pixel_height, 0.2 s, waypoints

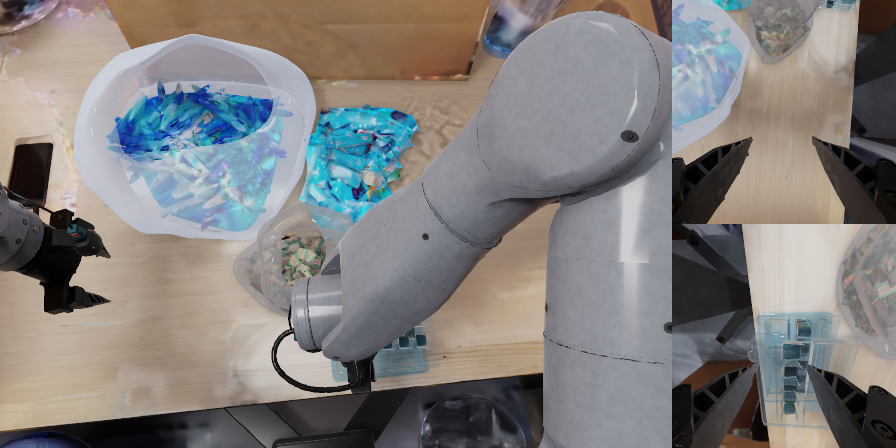R 42 754 130, 15 99 2, -8 0 100, 54. L -348 685 221, 23 97 4, 19 -1 -98, 70. Camera 848, 0 91 41, 100 0 0

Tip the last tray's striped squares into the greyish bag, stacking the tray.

R363350090500499498495 L101279163500500500501
